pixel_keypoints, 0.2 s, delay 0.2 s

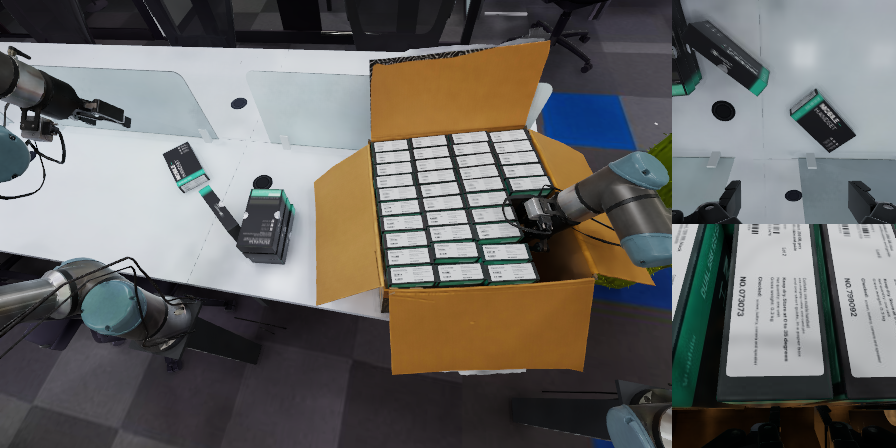R 450 39 801, -28 43 86, -3 -90 44, 31. L -525 -238 721, 15 3 99, -98 -10 15, 87. Camera 879, -10 -48 -87

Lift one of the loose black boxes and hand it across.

R739465400696519410689485417
